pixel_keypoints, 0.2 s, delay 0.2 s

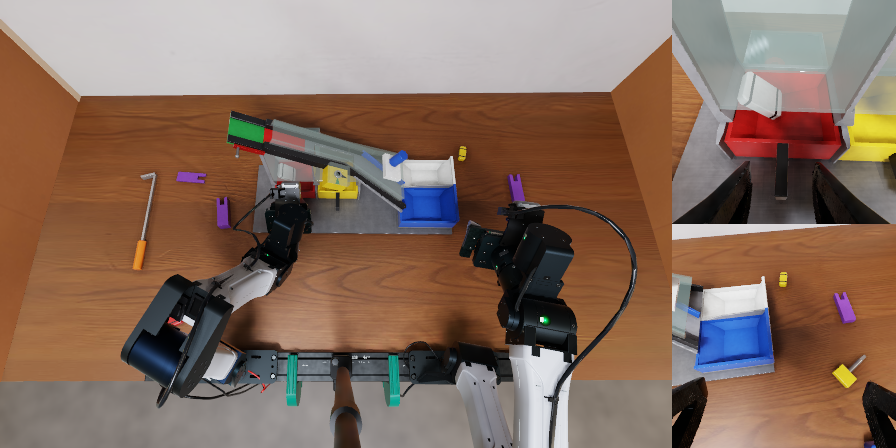R 310 13 685, 14 -50 86, 98 17 -6, 96. L -108 -59 866, 0 -65 76, 100 0 0, 38. Camera 891, -1 -32 -95

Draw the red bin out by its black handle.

L450519511466471511446471512
